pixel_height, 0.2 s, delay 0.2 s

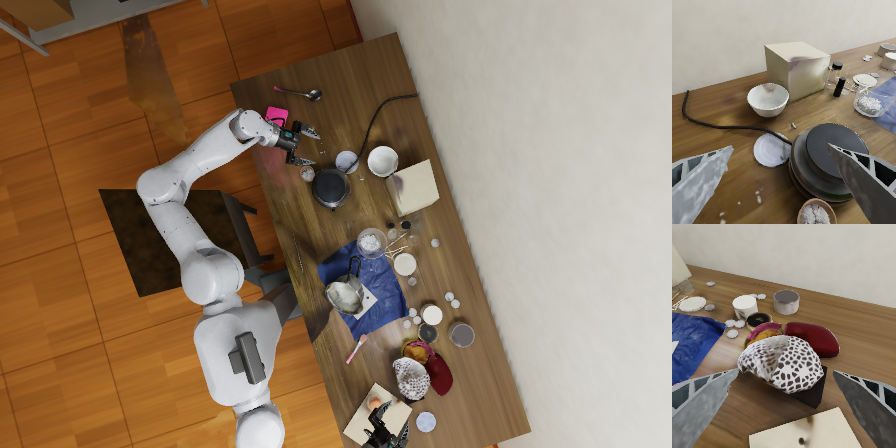R 206 1258 -557, 62 61 50, 63 0 -78, 82. L -74 1252 317, 81 58 -14, -17 -1 -99, 83. Camera 1450, 0 100 5, 100 0 0

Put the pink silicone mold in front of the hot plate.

L306144178493474512500
